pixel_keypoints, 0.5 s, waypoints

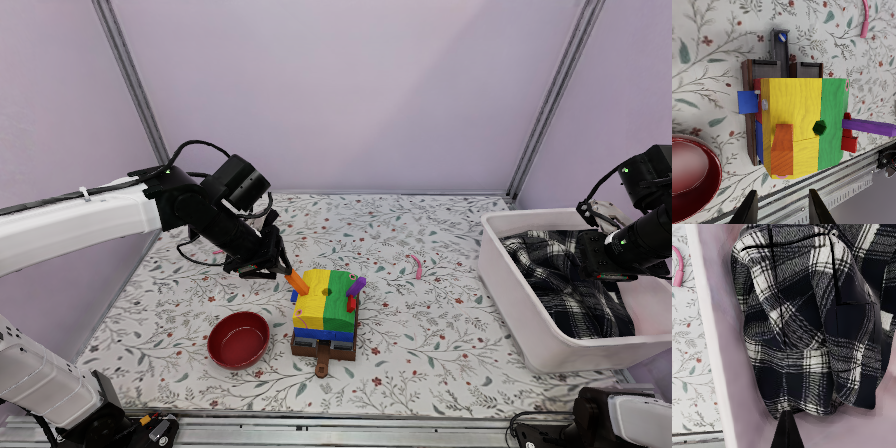R 425 83 541, 4 47 88, 100 5 -7, 0. L -106 88 597, 48 55 68, 88 -30 -37, 34. Camera 649, -1 -77 -64

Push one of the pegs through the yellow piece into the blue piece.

R717459680663508641685507653 L400520500455566502433574498
